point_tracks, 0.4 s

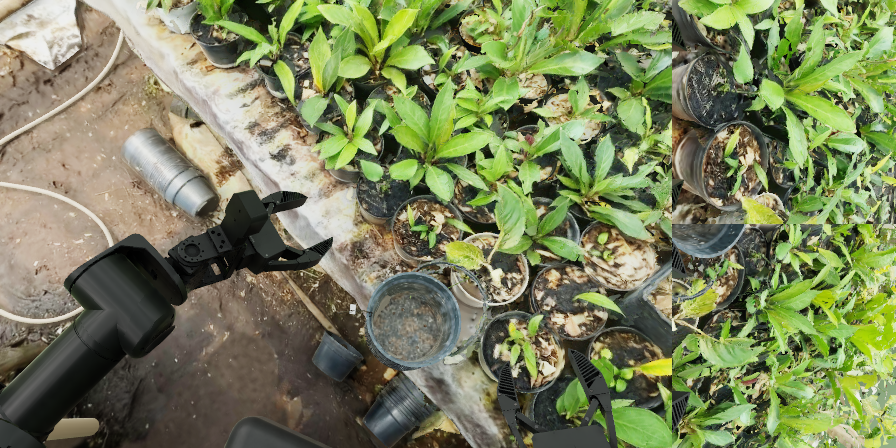R 264 175 624, -4 -76 65, 93 -27 -26, 73. L -29 -6 796, 76 -27 60, 52 81 -29, 79. Camera 965, 0 -36 -93
0: (572.1, 457.5, 0.546)
1: (502.2, 365.5, 0.636)
2: (576.2, 351.0, 0.612)
10: (257.0, 241.7, 0.725)
11: (334.1, 245.1, 0.782)
12: (303.9, 197.0, 0.811)

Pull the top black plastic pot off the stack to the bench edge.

0: (572.3, 470.8, 0.555)
1: (496.0, 383.0, 0.638)
2: (553.4, 358.2, 0.606)
10: (277.7, 235.0, 0.675)
11: (351.1, 264.3, 0.730)
12: (340.4, 214.8, 0.761)
